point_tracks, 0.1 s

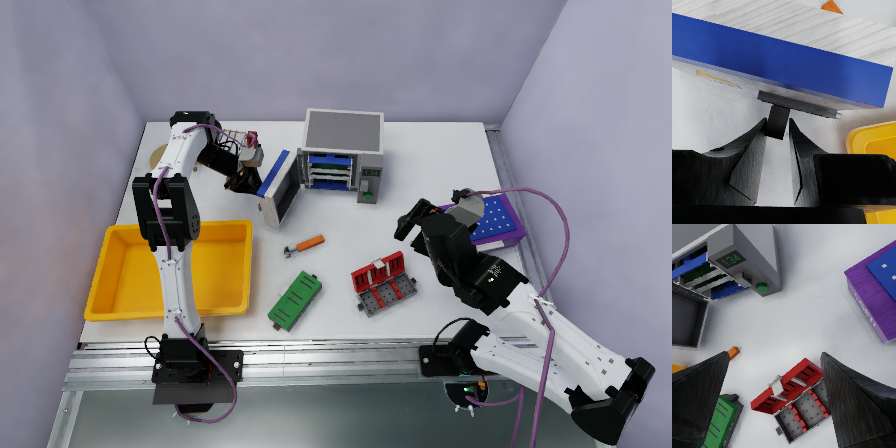R 181 4 847, -3 -57 82, 89 36 28, 83. L -198 -93 1021, 81 39 44, -14 86 -50, 20. Camera 956, 1 -49 -87
0: (432.3, 261.8, 0.748)
1: (399.2, 217.3, 0.832)
2: (438.7, 234.2, 0.861)
10: (216.9, 167.7, 0.967)
11: (258.3, 194.8, 1.011)
12: (262.0, 182.4, 1.031)

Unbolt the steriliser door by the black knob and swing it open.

0: (432.3, 261.7, 0.748)
1: (399.2, 217.2, 0.832)
2: (438.7, 234.2, 0.861)
10: (215.9, 165.9, 0.975)
11: (258.6, 190.3, 1.017)
12: (261.4, 179.2, 1.035)
